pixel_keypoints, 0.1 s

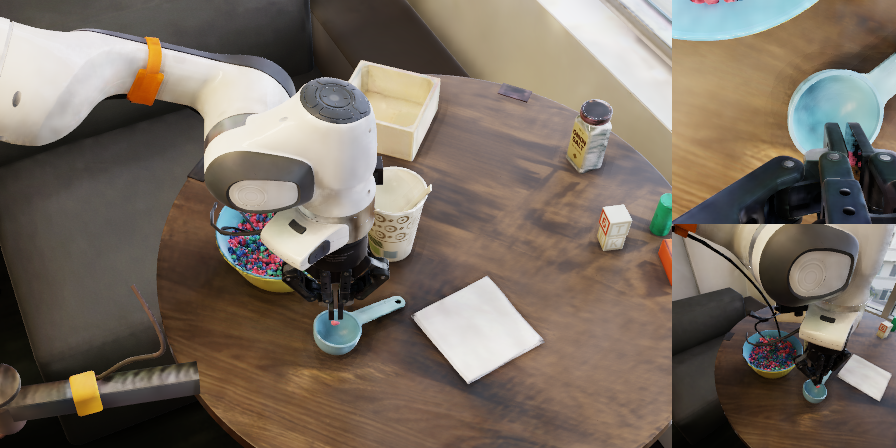R -1 104 1234, 0 66 75, 100 -2 1, 8. Camera 1066, 0 -67 -75

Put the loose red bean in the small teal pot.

R500552521493643520508642520
